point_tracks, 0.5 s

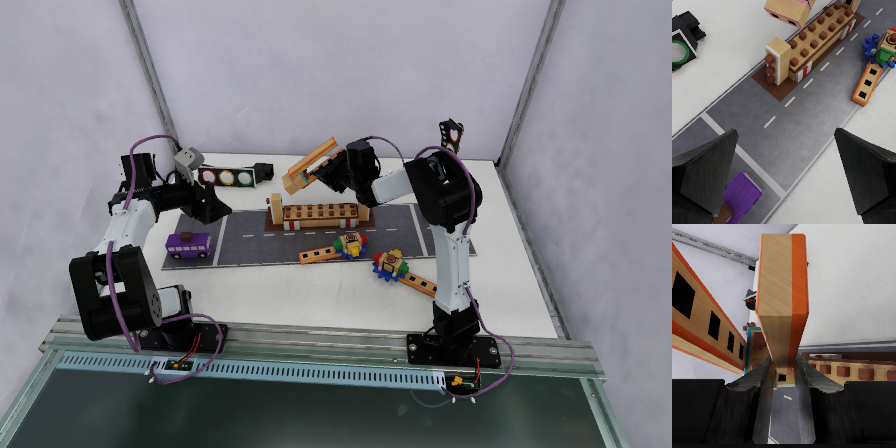R -46 -143 1117, -51 -38 77, 54 56 63, 15. L -292 -57 973, 67 -23 70, 72 45 -54, 87. Camera 819, -1 -73 -69
0: (341.9, 186.6, 1.025)
1: (316.3, 169.4, 1.106)
2: (323.4, 177.4, 1.128)
10: (170.1, 211.2, 0.889)
11: (229.7, 210.2, 0.944)
12: (205.5, 192.1, 1.002)

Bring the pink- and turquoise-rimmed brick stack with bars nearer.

0: (327.3, 197.0, 0.994)
1: (294.6, 176.2, 1.051)
2: (296.1, 181.8, 1.066)
10: (190.0, 208.1, 0.927)
11: (247.5, 209.7, 0.954)
12: (231.0, 186.7, 1.020)
